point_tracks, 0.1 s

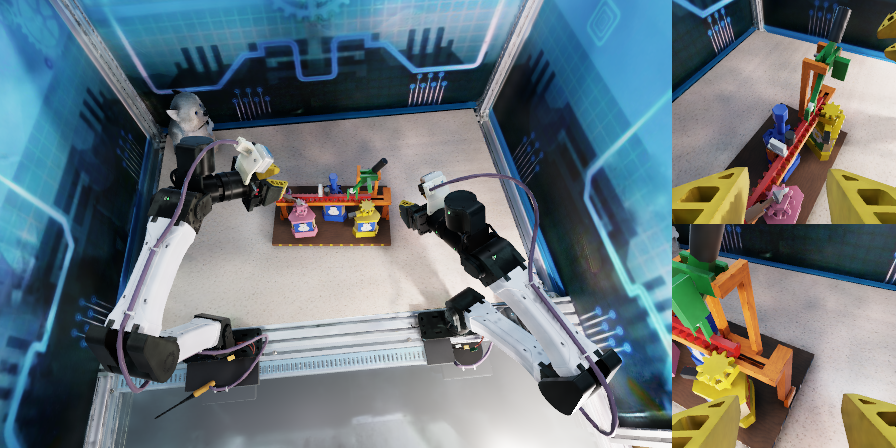R 186 -57 849, -39 -51 77, 89 -41 18, 49. L -126 -100 792, 79 -22 58, 51 76 -41, 37. Camera 982, -2 -47 -89
0: (447.4, 226.0, 0.757)
1: (402.9, 205.6, 0.843)
2: (428.1, 193.9, 0.856)
10: (225.4, 186.9, 0.723)
11: (284.2, 187.6, 0.780)
12: (272.7, 169.3, 0.804)

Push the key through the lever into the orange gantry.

0: (453.2, 223.0, 0.758)
1: (405.3, 205.2, 0.840)
2: (429.0, 191.7, 0.855)
10: (225.4, 186.9, 0.723)
11: (284.3, 187.7, 0.780)
12: (272.7, 169.2, 0.804)
